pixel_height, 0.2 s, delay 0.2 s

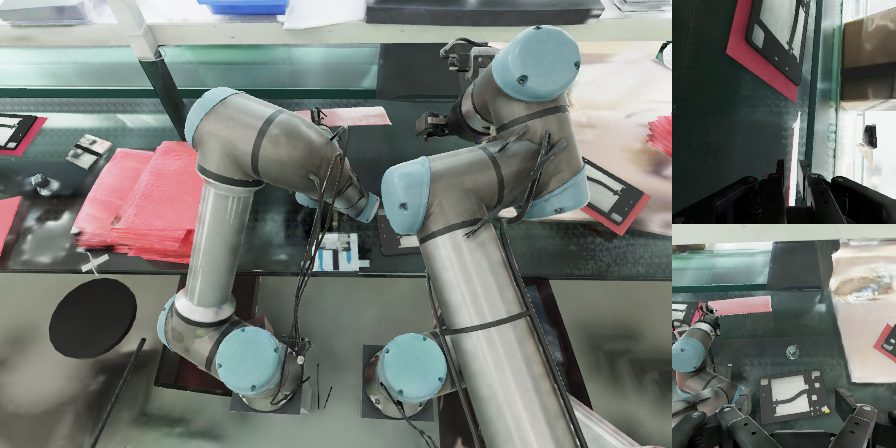R 210 511 481, 2 87 49, 100 1 -5, 87. L -74 853 858, -12 54 83, -8 -84 53, 18. Camera 930, -1 87 50, 100 1 0

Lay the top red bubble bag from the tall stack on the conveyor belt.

L317141032494500499511
